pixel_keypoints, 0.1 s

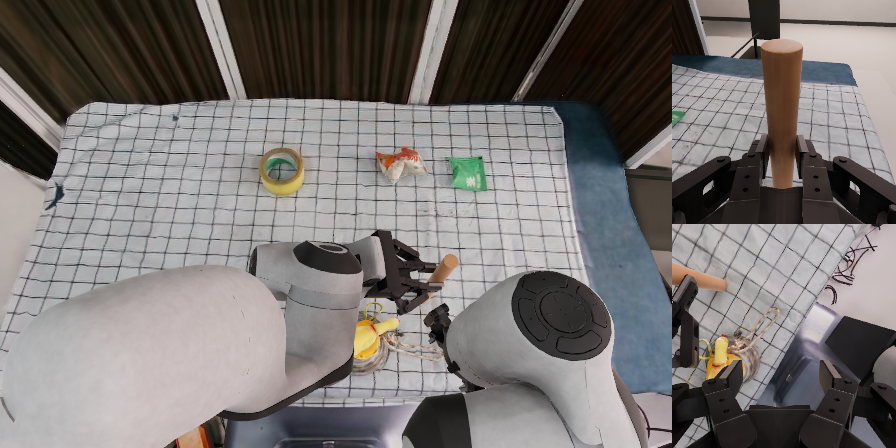R 169 201 599, 1 41 91, 50 79 -36, 68. L 171 96 735, 88 9 46, 12 90 -41, 23. Camera 866, -1 -41 -91

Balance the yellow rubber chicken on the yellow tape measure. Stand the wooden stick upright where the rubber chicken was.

R639688500598667499632744501 L540576508596588513594573500
